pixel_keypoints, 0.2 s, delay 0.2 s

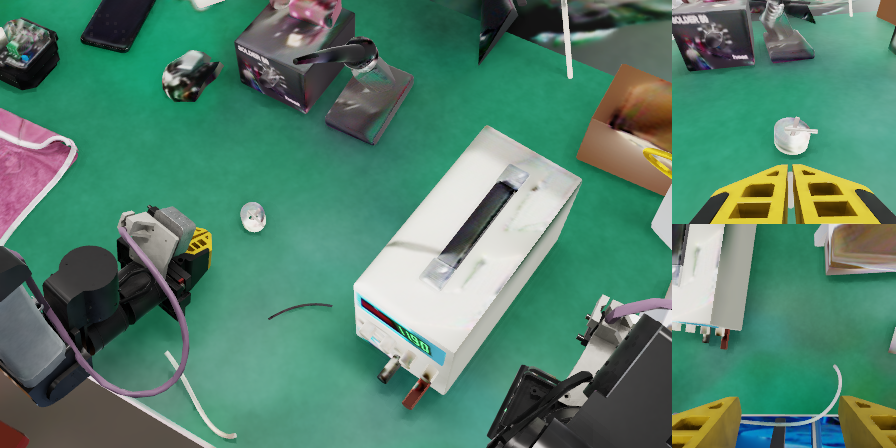R 182 155 639, 24 4 97, 87 43 -24, 52. L -162 19 995, 61 -53 59, 77 56 -30, 2. Camera 947, 0 -48 -88

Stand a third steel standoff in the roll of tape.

R739850500693767499774830501 L309593515386514516376500511
